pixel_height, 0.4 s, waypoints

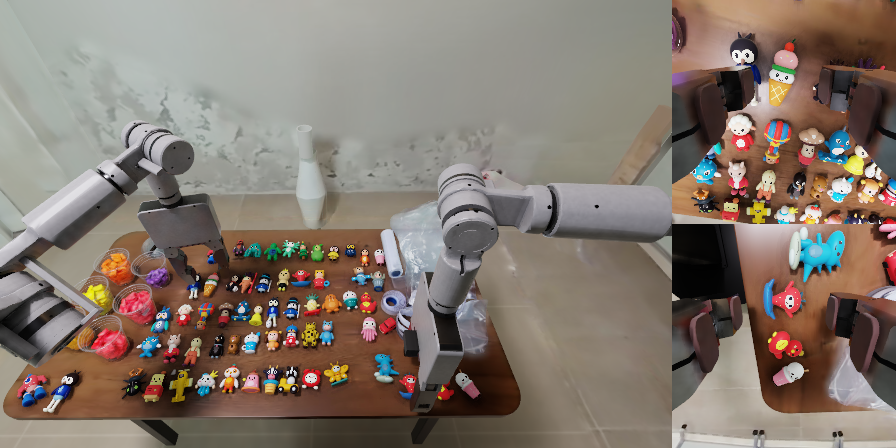R 170 733 287, 0 100 0, 8 0 100, 101. L -374 740 580, 0 100 4, 98 0 19, 80. Base. Camera 796, 0 68 73, 100 1 0

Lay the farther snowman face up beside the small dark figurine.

R415378063500500500500 L225272055499454497501
